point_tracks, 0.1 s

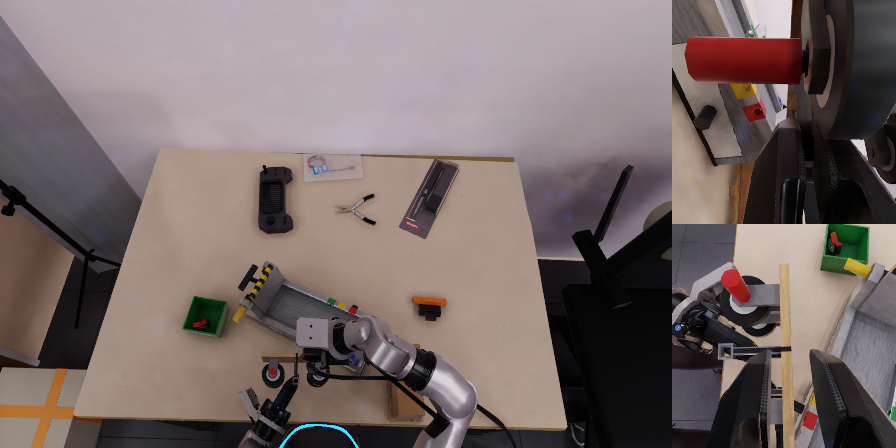R -61 245 831, -72 35 61, 0 -87 50, 23. L -89 340 932, 50 -76 41, 11 -42 -90, 8. Camera 1099, -1 -48 -88
0: (349.7, 338.1, 0.759)
1: (304.1, 360.7, 0.821)
2: (304.9, 338.6, 0.842)
10: (263.9, 432.1, 0.883)
11: (295.3, 378.7, 0.920)
12: (295.0, 379.9, 0.945)

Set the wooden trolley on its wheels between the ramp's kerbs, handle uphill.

0: (349.8, 338.2, 0.758)
1: (304.2, 360.6, 0.821)
2: (305.0, 338.9, 0.842)
10: (267.4, 433.0, 0.866)
11: (298.4, 378.2, 0.909)
12: (299.1, 379.8, 0.926)
